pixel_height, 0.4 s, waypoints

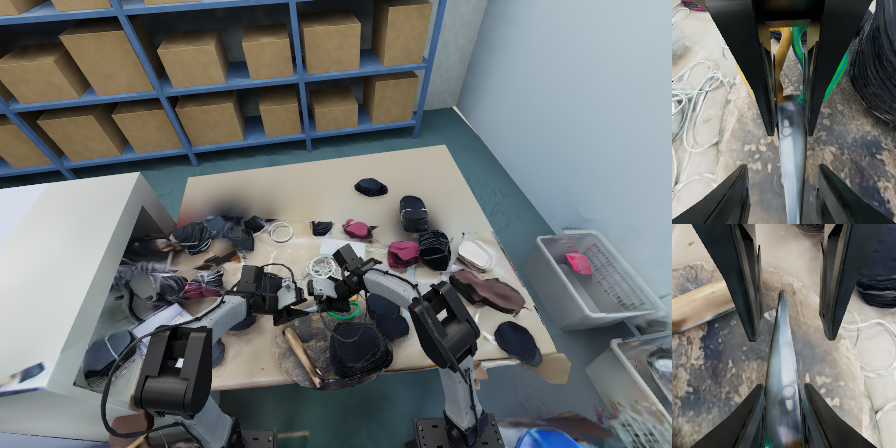R -71 821 371, -69 71 -15, -20 1 98, 23. L -121 811 367, 81 56 19, 20 4 -98, 40. Camera 895, -2 76 65, 100 3 0

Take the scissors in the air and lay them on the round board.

R320306075500500500477 L307309071496500500501
